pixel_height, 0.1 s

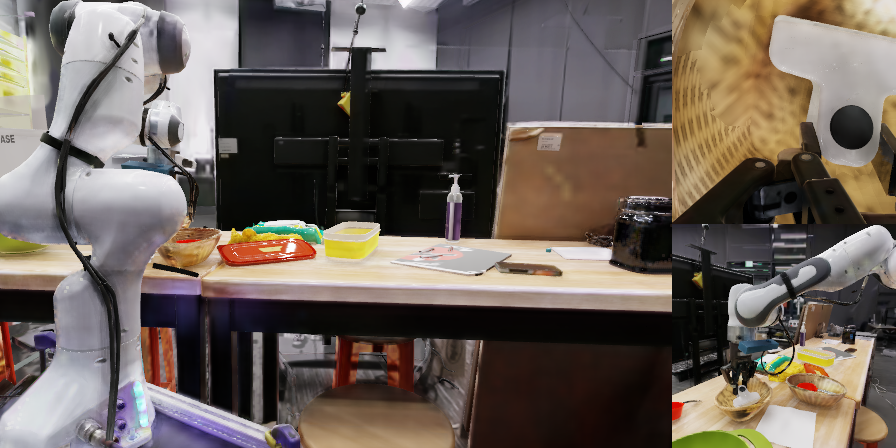R -511 180 1212, -10 99 -3, -98 -9 18, 33. Camera 229, 0 14 99, 100 -2 0

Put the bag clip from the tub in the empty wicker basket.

R159226044504502496467
